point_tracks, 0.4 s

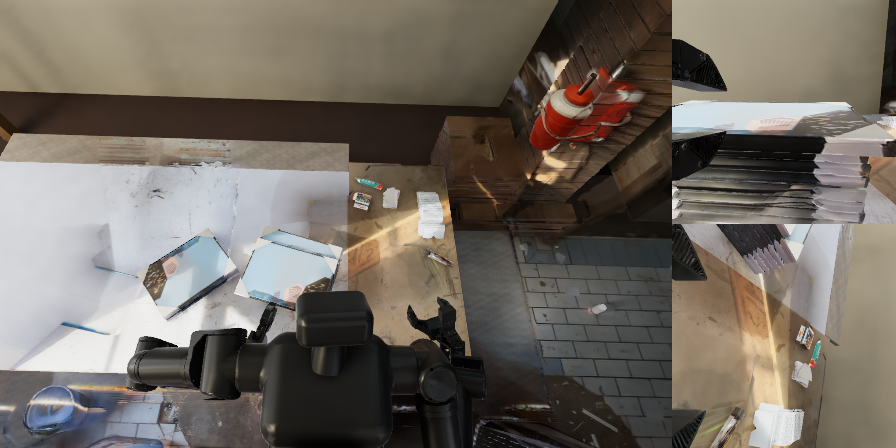R 308 275 1300, -22 -47 86, 97 -22 13, 103. L -235 311 1343, 29 -73 61, -8 62 78, 37. Camera 1538, 2 -47 -88
0: (437.1, 324.0, 1.198)
1: (405.5, 304.9, 1.292)
2: (437.6, 296.3, 1.308)
10: (259.1, 337.7, 1.269)
11: (273.2, 311.1, 1.365)
12: (272.3, 304.3, 1.320)

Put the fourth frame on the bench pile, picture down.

10: (263.9, 337.0, 1.328)
11: (277.3, 309.0, 1.417)
12: (274.9, 303.3, 1.349)
